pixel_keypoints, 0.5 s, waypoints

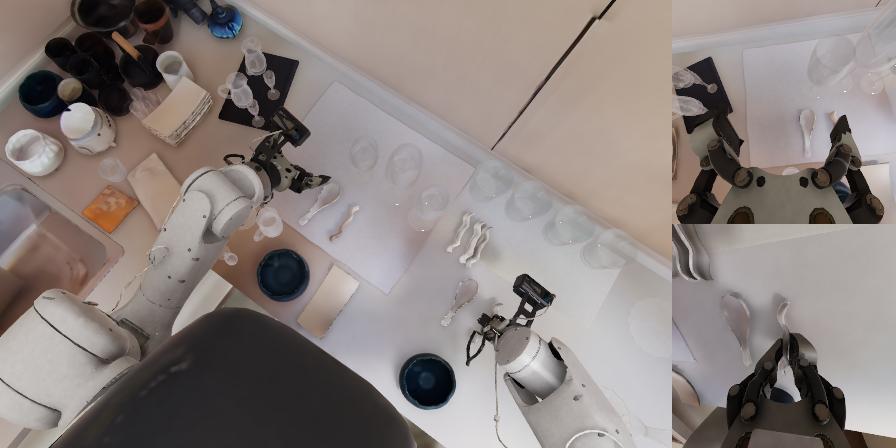R 329 213 908, 6 -4 100, 79 62 -2, 8. L -62 -138 871, 54 -42 73, 73 67 -15, 121. Camera 955, 0 -26 -97

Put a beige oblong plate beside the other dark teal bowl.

R672675501645640501660657501
